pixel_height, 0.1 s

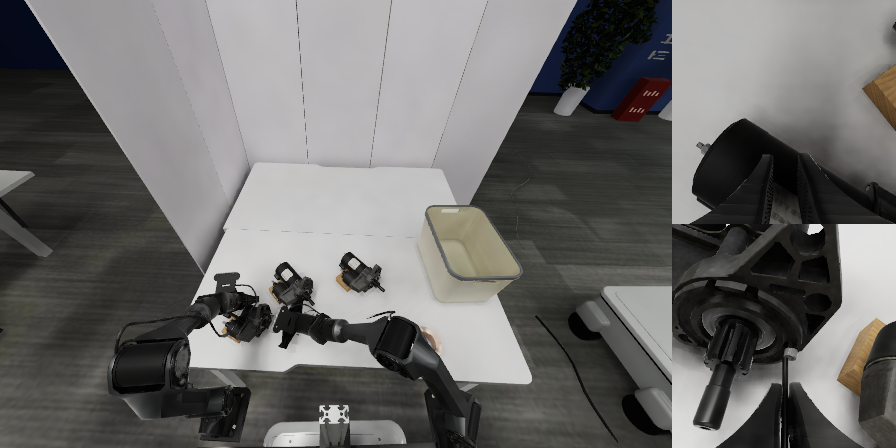R -178 854 372, -68 61 40, 29 -27 92, 3. L -319 818 418, -5 87 50, 100 0 9, 13. Camera 913, 1 72 69, 100 -2 0

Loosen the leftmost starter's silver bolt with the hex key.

R280317063518487491497 L240303088496500499499
